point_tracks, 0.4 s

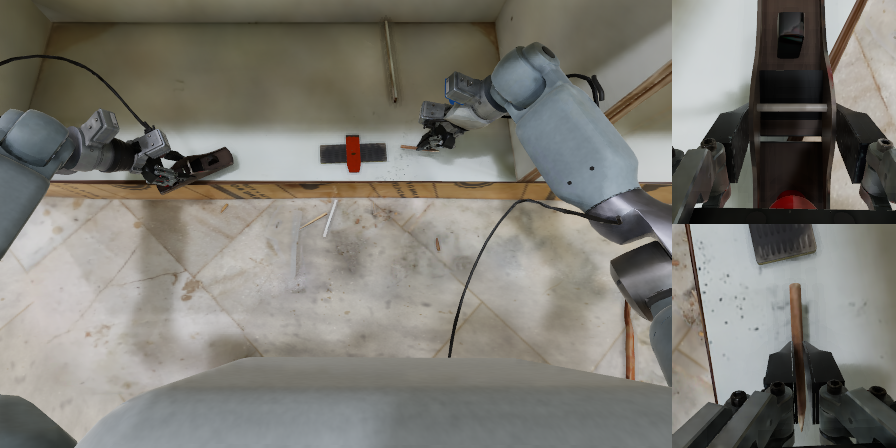R 200 -185 862, -37 20 91, 13 -96 26, 7. L -340 -128 830, 47 1 88, 44 86 -25, 48. Camera 927, 0 -27 -96
0: (452.7, 124.7, 0.753)
1: (419.0, 152.3, 0.858)
2: (419.8, 142.2, 0.866)
10: (139.3, 160.0, 0.725)
11: (194.1, 180.8, 0.822)
12: (183.9, 156.5, 0.839)

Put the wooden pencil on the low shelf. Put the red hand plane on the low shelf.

0: (451.5, 124.7, 0.769)
1: (418.8, 150.5, 0.876)
2: (419.4, 143.2, 0.881)
10: (142.0, 141.1, 0.746)
11: (192.1, 157.2, 0.848)
12: (188.8, 148.2, 0.855)
